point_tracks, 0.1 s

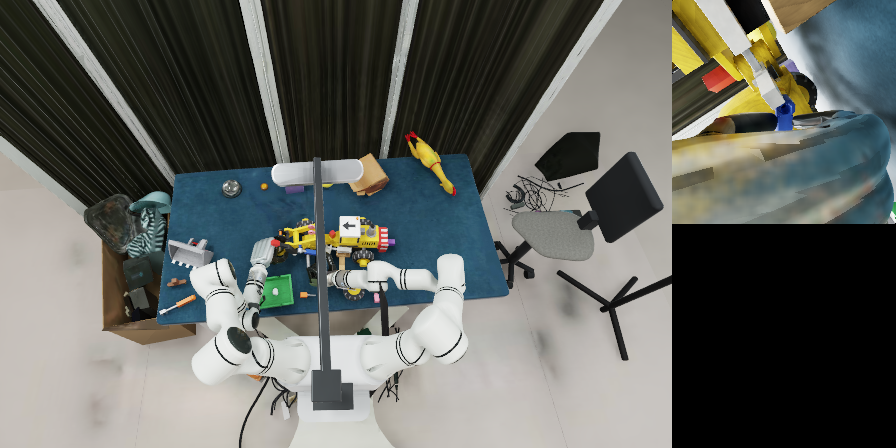R -61 107 1399, -21 -82 54, -49 56 67, 13, tips -5 94 115, -20 108 145, -18 82 83, -33 77 73, -53 77 67. L -174 95 1412, 72 1 70, -27 -92 28, 8, tips -6 99 127, 14 108 156, 19 77 104, 39 77 99, 54 76 80. Camera 1356, 0 -45 -89
0: (325.2, 285.1, 1.334)
1: (320.8, 252.0, 1.388)
2: (316.5, 256.9, 1.410)
3: (-0.005, 0.094, 0.115)
4: (-0.020, 0.108, 0.145)
5: (-0.018, 0.082, 0.083)
6: (-0.033, 0.077, 0.073)
7: (-0.053, 0.077, 0.067)
10: (258.3, 252.2, 1.328)
11: (286.2, 247.1, 1.416)
12: (288.0, 254.4, 1.408)
13: (-0.006, 0.099, 0.127)
14: (0.014, 0.108, 0.156)
15: (0.019, 0.077, 0.104)
16: (0.039, 0.077, 0.099)
17: (0.054, 0.076, 0.080)

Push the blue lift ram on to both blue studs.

0: (324.9, 284.9, 1.335)
1: (319.7, 252.8, 1.393)
2: (317.1, 255.7, 1.406)
3: (-0.005, 0.093, 0.116)
4: (-0.020, 0.109, 0.146)
10: (258.2, 252.2, 1.328)
11: (286.3, 248.1, 1.415)
12: (287.6, 253.4, 1.409)
13: (-0.006, 0.099, 0.128)
14: (0.014, 0.107, 0.155)
